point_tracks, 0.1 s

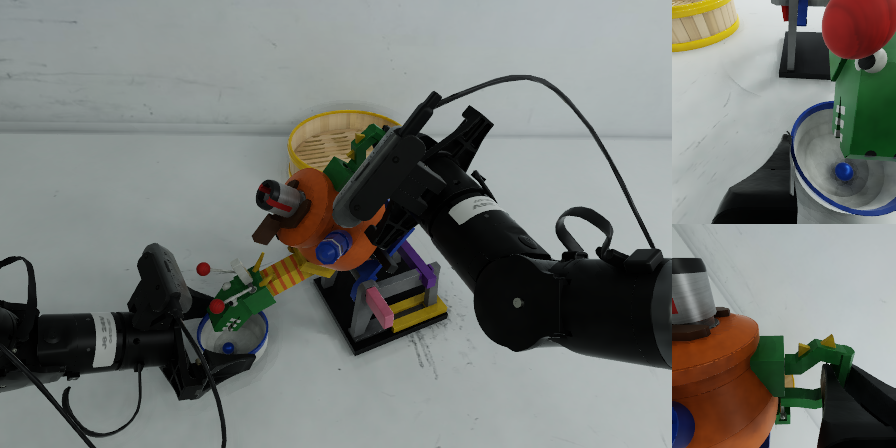R 53 -79 476, -36 -58 73, 60 -74 -30, 14. L -124 128 560, 74 10 66, 49 59 -64, 81. Camera 515, 1 -74 -67
0: (455.3, 212.7, 0.388)
1: (379.1, 157.4, 0.481)
2: (400.5, 130.3, 0.471)
10: (123.2, 339.8, 0.481)
11: (246.0, 367.6, 0.528)
12: (215.5, 303.2, 0.593)

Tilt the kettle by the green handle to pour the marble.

0: (455.3, 212.6, 0.389)
1: (381.2, 154.7, 0.480)
2: (398.4, 133.1, 0.472)
10: (122.9, 339.8, 0.481)
11: (243.9, 363.7, 0.532)
12: (216.7, 306.4, 0.589)
